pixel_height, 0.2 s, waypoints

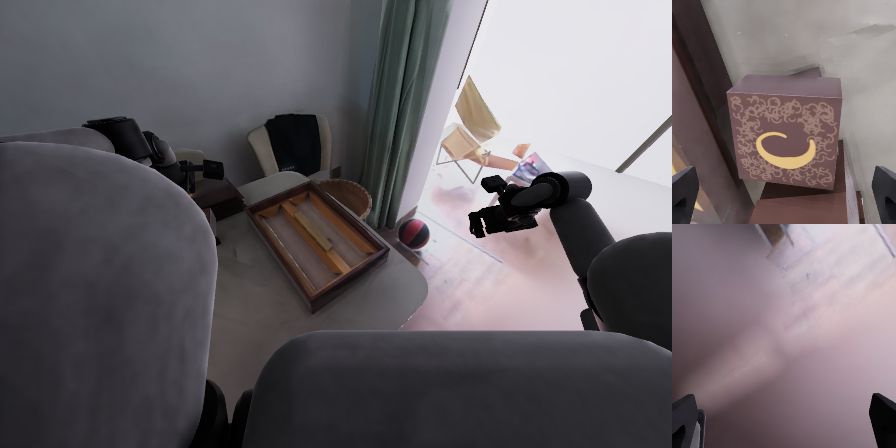R 420 454 429, 16 88 45, 97 -22 7, 89. L -371 377 443, -6 98 18, 33 19 -92, 89. Base. Camera 543, 0 72 70, 100 0 0

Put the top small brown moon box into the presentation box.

R490227089500500500500 L192207153500500500500 B500500500
